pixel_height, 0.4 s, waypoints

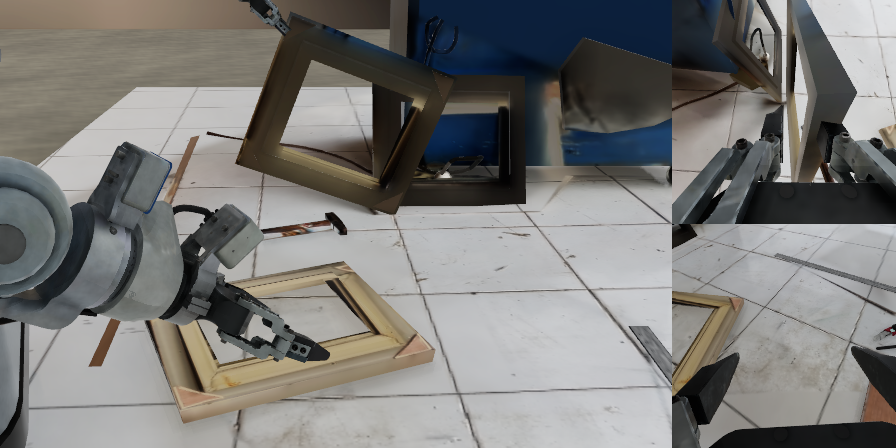R -37 356 608, 66 58 48, 59 -1 -81, 101. L -84 207 1529, 70 71 8, 12 1 -99, 25. Camera 599, 0 37 93, 100 0 0

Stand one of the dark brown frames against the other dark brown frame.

L343080304501500469475
